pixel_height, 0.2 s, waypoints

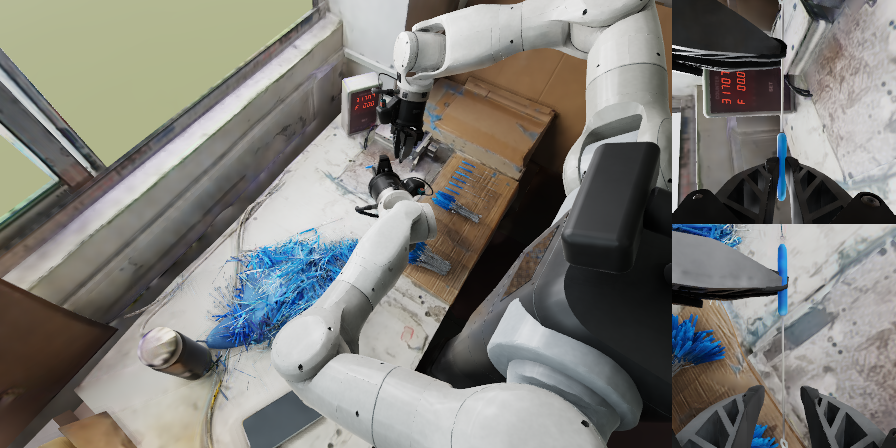R 173 682 595, -7 93 -37, -27 34 90, 27. L 100 687 561, -15 42 90, 11 91 -41, 4. Camera 833, 0 87 50, 100 0 0

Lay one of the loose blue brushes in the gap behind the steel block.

R402157151500500500499 L375166152500500499496
